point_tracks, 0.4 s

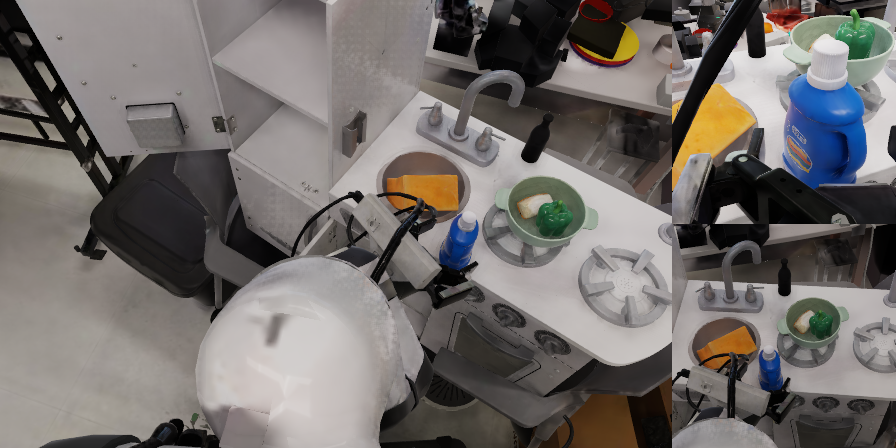R 180 30 837, 77 -29 57, 58 70 -42, 88. Camera 1064, 0 -51 -86
0: (399.0, 270.7, 0.769)
1: (431.5, 218.9, 0.860)
2: (479.3, 270.0, 0.814)

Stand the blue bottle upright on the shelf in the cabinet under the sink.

0: (409.0, 265.2, 0.781)
1: (439.9, 214.7, 0.872)
2: (487.4, 264.8, 0.827)
